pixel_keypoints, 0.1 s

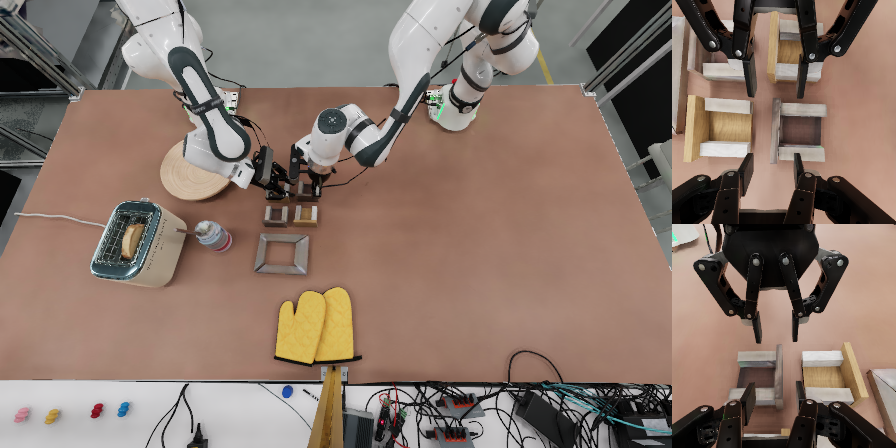R -157 -125 946, 73 26 63, -3 93 -36, 45. L -77 -123 944, -20 34 92, 1 -94 35, 44. Camera 931, -1 -35 -94

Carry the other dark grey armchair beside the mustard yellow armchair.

R427431504458439502457459506 L482424503478436505477464501
